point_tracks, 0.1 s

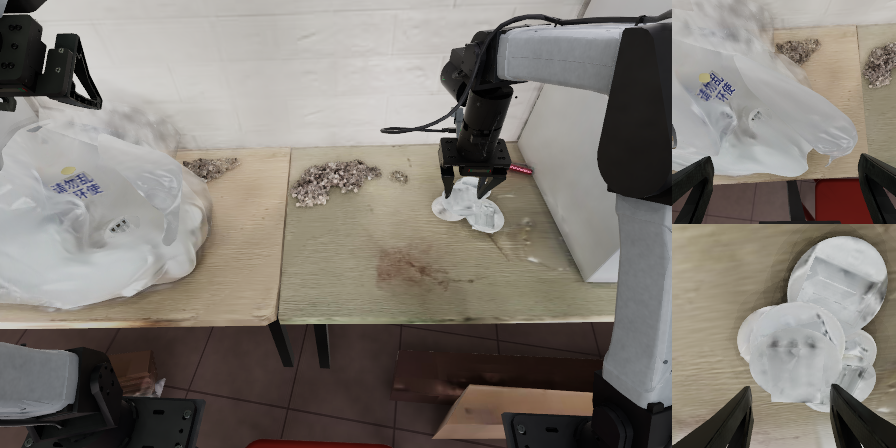R 222 -58 670, 4 67 74, 100 4 -9, 53. L -321 -139 426, 4 20 98, 100 0 -4, 98. Camera 552, -2 -62 -78
0: (479.5, 132.8, 0.581)
1: (441.9, 190.0, 0.673)
2: (484.5, 191.4, 0.667)
10: (-68.0, 21.2, 0.309)
11: (99.2, 97.8, 0.424)
12: (-4.1, 99.4, 0.428)

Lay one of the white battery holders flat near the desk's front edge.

0: (478.3, 136.2, 0.588)
1: (442.8, 192.1, 0.682)
2: (484.7, 192.9, 0.674)
